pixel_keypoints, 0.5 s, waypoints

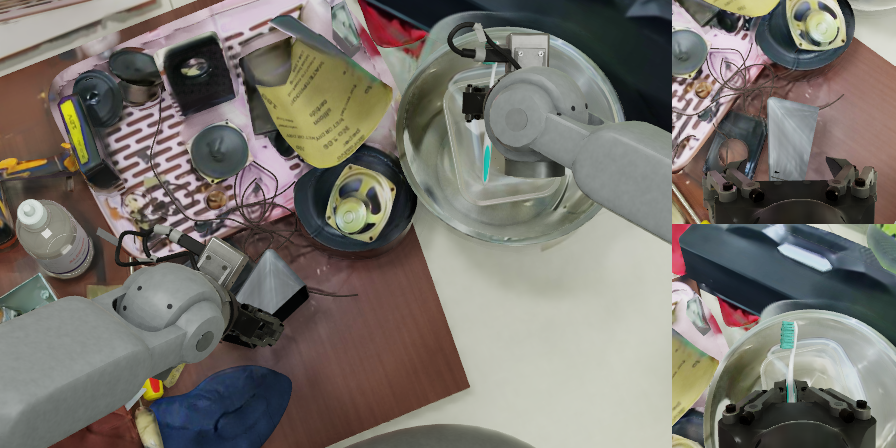R 189 -156 1295, -1 -18 98, 100 0 1, 8. L -113 100 1294, 15 4 99, 85 51 -15, 88. Camera 1365, 0 -27 -96

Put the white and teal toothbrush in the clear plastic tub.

R701328543675318539691318539 L383628501445659500370587501
